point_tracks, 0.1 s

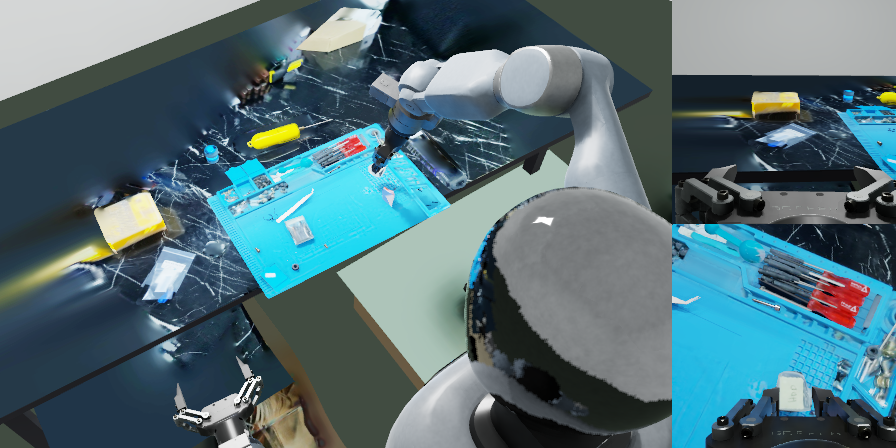R 95 -127 1426, -24 43 87, 56 -67 49, 29. L -218 248 1073, -42 -54 73, 90 -37 24, 103. Camera 1128, 0 -59 -81
0: (394.8, 138.3, 1.322)
1: (372.2, 174.5, 1.414)
2: (383.5, 161.0, 1.438)
10: (228.4, 424.3, 0.985)
11: (241.2, 354.7, 1.088)
12: (172.7, 385.8, 1.058)

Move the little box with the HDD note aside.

0: (395.0, 139.2, 1.321)
1: (373.6, 174.0, 1.416)
2: (382.7, 163.1, 1.435)
